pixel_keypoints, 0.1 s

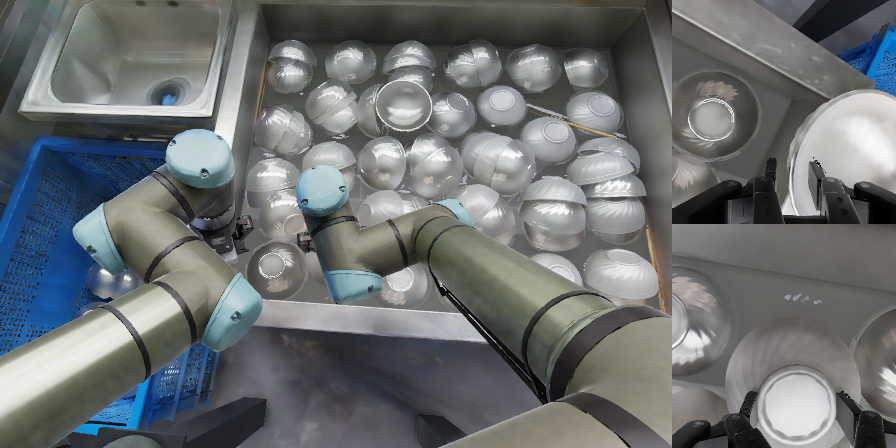R -2 55 815, 5 33 94, -99 11 2, 64. L -231 45 718, -22 41 89, -91 25 -34, 29. Camera 901, -5 -33 -94

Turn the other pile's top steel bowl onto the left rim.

R496511496509534497489537497 L378497500368541499396529501
